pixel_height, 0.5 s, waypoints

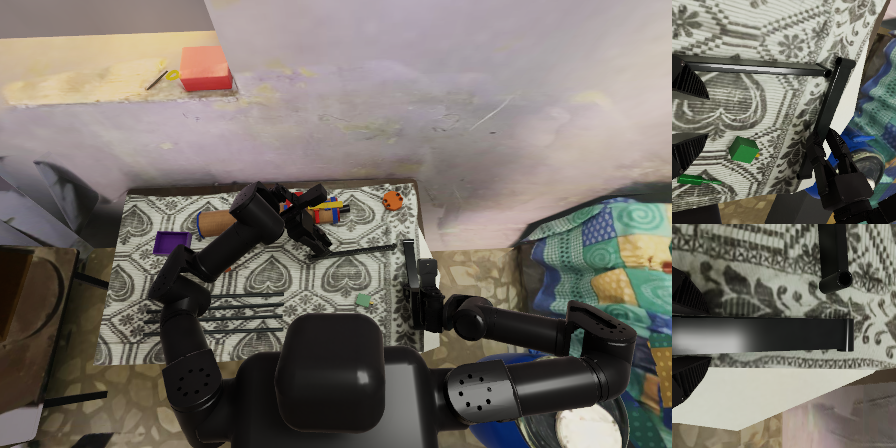R 241 1134 212, -2 90 43, 100 0 5, 35. L -34 1014 305, 60 72 -35, 6 -47 -88, 28. Camera 1153, -1 94 35, 100 1 0

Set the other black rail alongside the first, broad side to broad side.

R411282068505480487483 L327248139500500500501
